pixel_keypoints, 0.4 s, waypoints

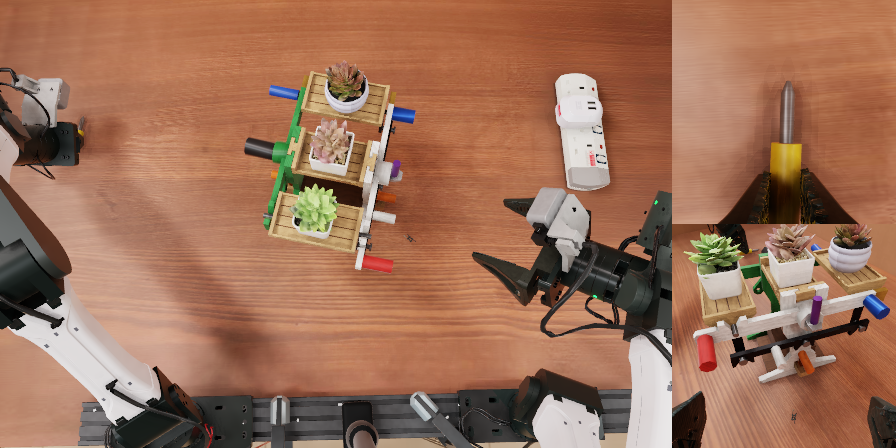R 192 10 669, -77 -34 54, 53 -81 24, 76. L -442 -137 947, 9 -17 98, 100 5 -8, 13. Camera 880, -1 -30 -95

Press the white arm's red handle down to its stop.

R763572500643560501678467499 L183366467232359471221358469
